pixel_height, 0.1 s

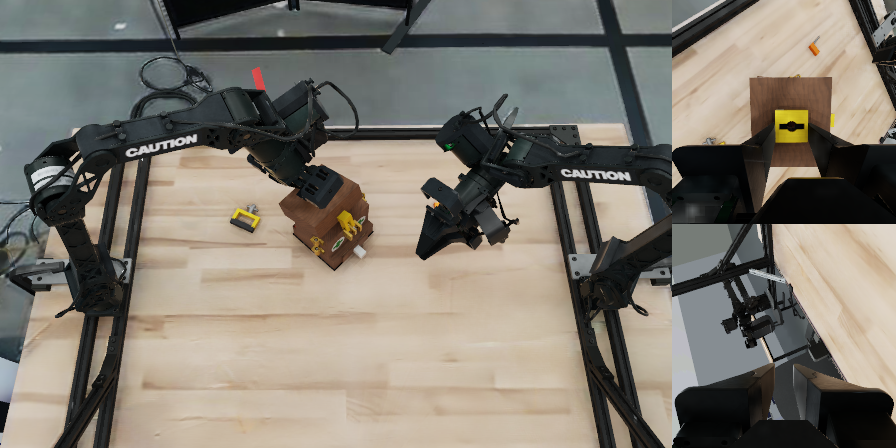R 132 826 333, -65 29 -70, 41 91 0, 14. L -50 848 455, 42 91 -4, 69 -35 -64, 36. Camera 1022, -1 91 42, 100 1 0

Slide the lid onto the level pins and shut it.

R424251197500500500501 L314190174500500500464
